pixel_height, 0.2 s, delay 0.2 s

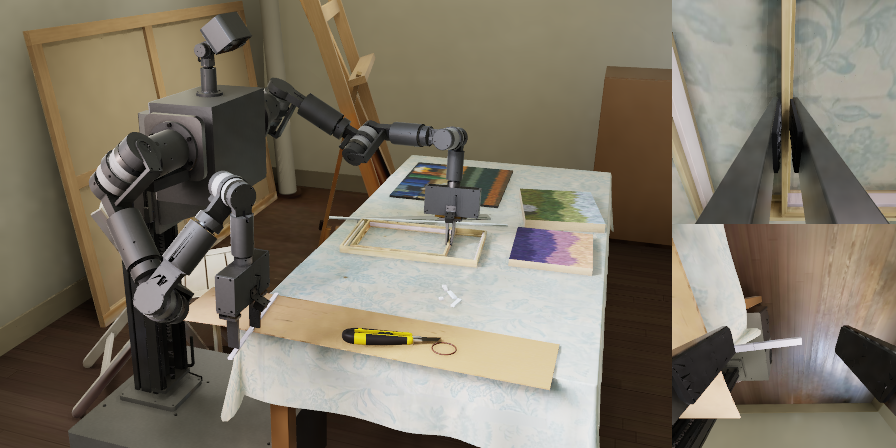R -192 758 1414, -2 100 1, -36 1 -93, 86. L 332 799 2050, -4 99 -14, -96 0 28, 5. Camera 823, 0 34 94, 100 0 0

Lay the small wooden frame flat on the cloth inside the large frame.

R245332065 L450241022500500500539
